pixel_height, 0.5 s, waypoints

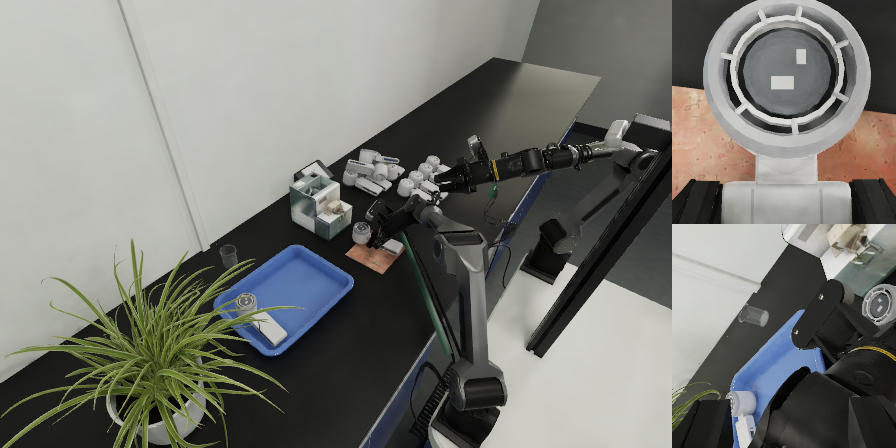R 283 553 830, -88 43 22, 48 78 39, 34. L 125 798 880, -49 81 33, 51 -5 86, 44. Camera 842, 0 64 77, 100 0 0

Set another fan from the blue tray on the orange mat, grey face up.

R441184288500500500501 L372239033502505512520
